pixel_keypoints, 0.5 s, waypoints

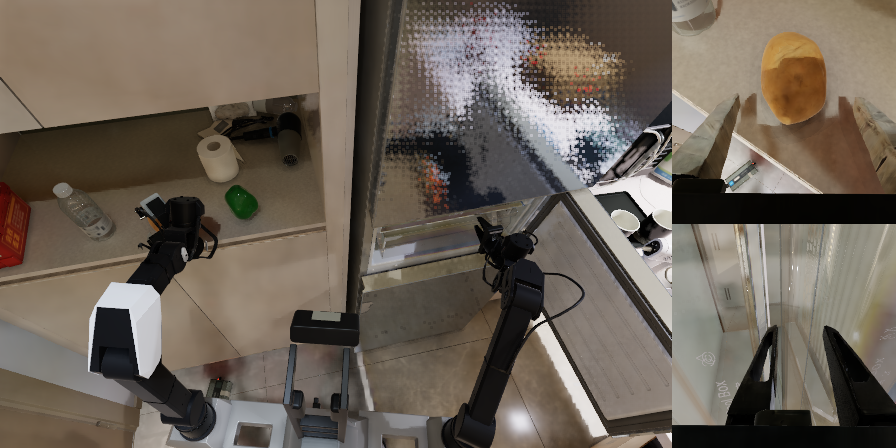R 447 0 1112, -19 -68 71, 6 71 70, 34. L -417 3 884, -60 -23 77, 72 -58 39, 89. Camera 1048, -1 -57 -82

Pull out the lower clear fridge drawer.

R659539506641494517640501496 L341512548348477544308515542
